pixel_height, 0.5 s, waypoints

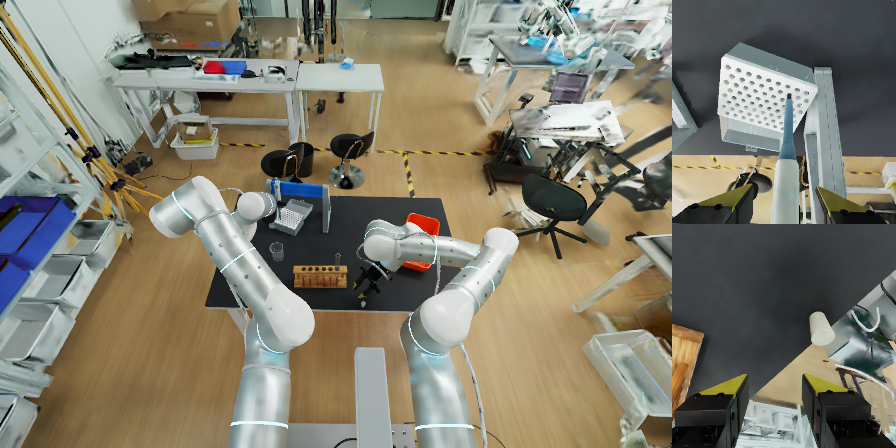R 114 1200 600, -56 77 -29, 47 1 -88, 40. L -268 1057 987, 6 72 70, -100 1 7, 39. Camera 1269, 1 77 63, 100 -2 0

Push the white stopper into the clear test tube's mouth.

R371295069502496495501 L276203212500500500501
